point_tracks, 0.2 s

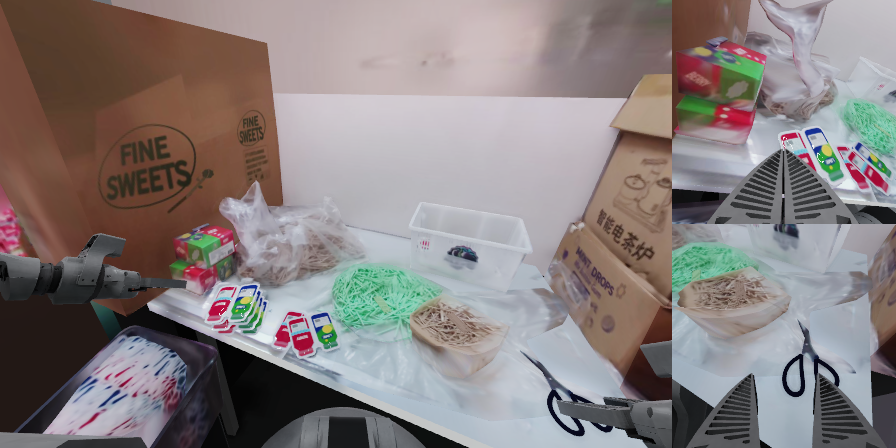R 440 316 471, -4 45 89, 100 -3 6, 78. L -402 156 702, 50 23 83, 86 -12 -49, 0. Base. Camera 587, 0 -90 -44
0: (667.5, 419.1, 0.364)
1: (562.6, 407.9, 0.468)
2: (615.8, 403.9, 0.474)
10: (127.9, 282.0, 0.602)
11: (183.1, 284.3, 0.697)
12: (178.6, 284.4, 0.706)
base: (0.000, 0.000, 0.000)

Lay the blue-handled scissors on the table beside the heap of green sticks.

0: (667.5, 419.3, 0.364)
1: (562.9, 408.0, 0.468)
2: (615.4, 404.0, 0.474)
10: (127.8, 282.1, 0.602)
11: (183.1, 284.3, 0.697)
12: (178.6, 284.4, 0.706)
